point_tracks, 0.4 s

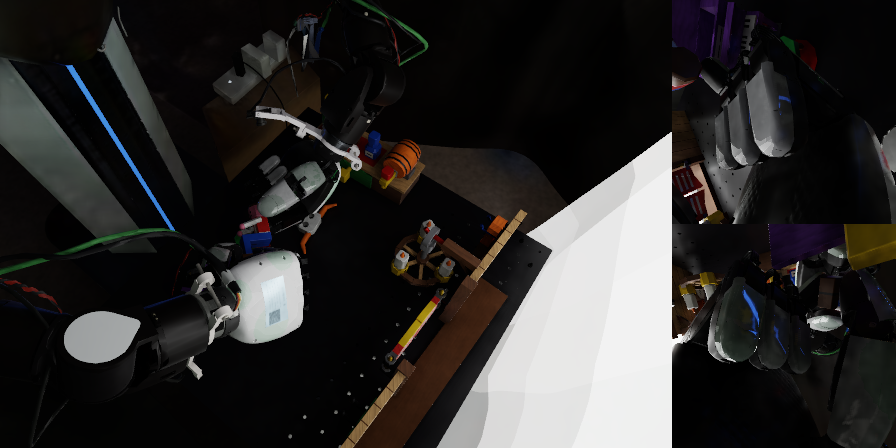R -116 37 593, -17 -67 72, -95 -9 -31, 9, tips 38 88 67, 39 54 72, 24 75 5, 40 72 -8, 55 71 -20. L -99 -7 618, -36 73 -58, -33 48 81, 42, tips 16 -106 82, 17 -38 84, 14 -73 18, 31 -74 7, 48 -74 -3. Camera 665, 0 -48 -88
0: (249.3, 331.2, 0.507)
1: (257.0, 253.6, 0.597)
2: (234.7, 252.0, 0.588)
3: (0.038, 0.088, 0.067)
4: (0.039, 0.054, 0.072)
5: (0.024, 0.075, 0.005)
6: (0.040, 0.072, -0.008)
7: (0.055, 0.071, -0.020)
10: (298.7, 160.6, 0.687)
11: (257.8, 229.7, 0.643)
12: (267.3, 206.9, 0.592)
13: (0.016, -0.106, 0.082)
14: (0.017, -0.038, 0.084)
15: (0.014, -0.073, 0.018)
16: (0.031, -0.074, 0.007)
17: (0.048, -0.074, -0.003)

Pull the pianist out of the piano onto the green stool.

0: (249.2, 331.3, 0.506)
1: (253.7, 253.5, 0.596)
2: (238.0, 252.4, 0.590)
3: (0.039, 0.088, 0.067)
4: (0.039, 0.053, 0.072)
10: (295.7, 165.1, 0.680)
11: (253.6, 236.0, 0.637)
12: (263.7, 211.2, 0.583)
13: (0.017, -0.106, 0.082)
